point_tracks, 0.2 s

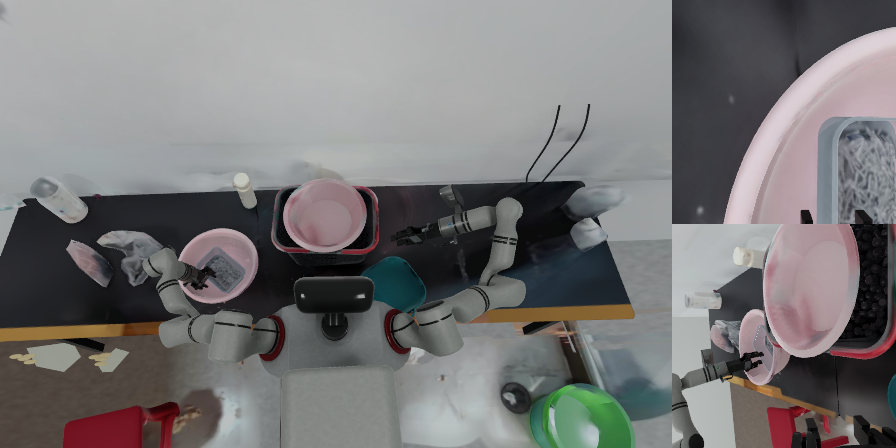R 190 49 1187, -83 26 49, 56 38 74, 35. L -470 208 1432, 14 29 95, 61 -78 15, 39. Camera 1435, 0 -45 -89
0: (435.7, 230.2, 1.128)
1: (394.2, 236.9, 1.166)
2: (402.0, 243.2, 1.207)
10: (192.9, 275.0, 1.318)
11: (214.0, 274.0, 1.436)
12: (203.5, 286.7, 1.428)

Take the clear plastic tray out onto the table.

0: (435.7, 230.2, 1.128)
1: (394.2, 236.9, 1.166)
2: (402.1, 243.2, 1.207)
10: (194.0, 275.1, 1.325)
11: (214.9, 274.2, 1.442)
12: (204.7, 286.6, 1.434)
